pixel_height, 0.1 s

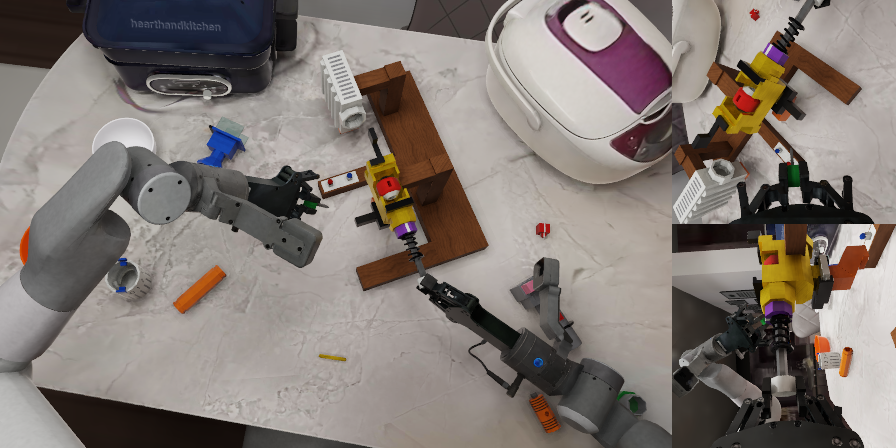R 135 766 153, -81 -3 59, -4 100 0, 22. L -39 724 265, 64 75 18, -37 51 -78, 10. Camera 949, 0 95 31, 100 0 0

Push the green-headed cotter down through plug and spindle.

R430287183500500500478 L335191243512511519490
